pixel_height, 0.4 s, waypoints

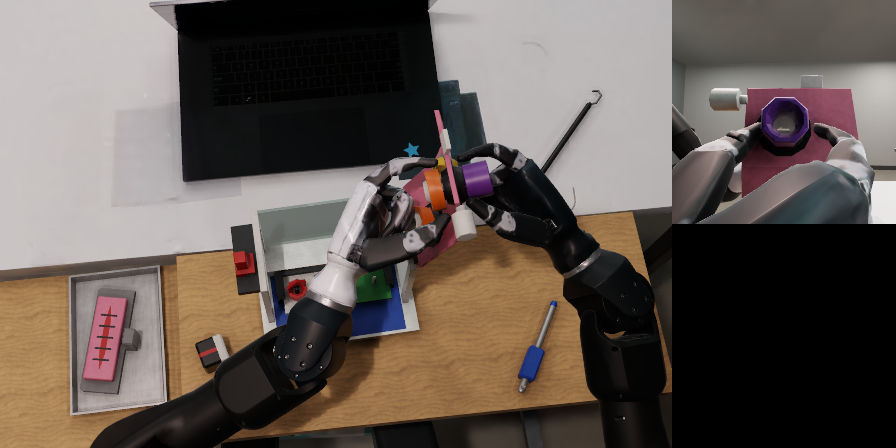R 139 825 375, -86 -51 -11, -13 0 99, 42, tips 10 89 163, 11 151 179, -5 100 117, -19 108 113, -38 117 111. L 104 833 366, 90 -42 9, -21 -24 95, 50, tips 10 96 159, 11 166 162, 26 112 111, 34 109 111, 57 108 108. Camera 1117, 0 93 37, 100 0 0

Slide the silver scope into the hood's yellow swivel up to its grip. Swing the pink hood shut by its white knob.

R494180298501501500505t500500500i500500500 L414200284502500500505t500501500i500500500
